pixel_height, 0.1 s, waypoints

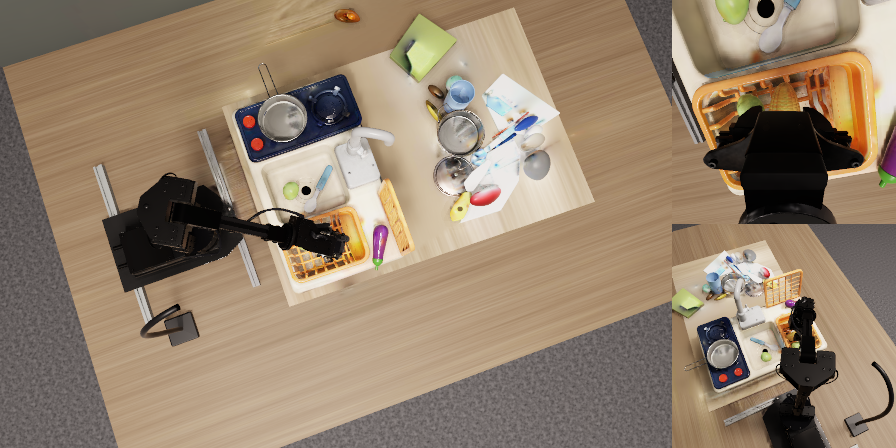R -15 1129 103, -5 99 14, 99 4 10, 41. Camera 1243, 1 99 12, 100 -1 0

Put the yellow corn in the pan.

R321240101500498501499
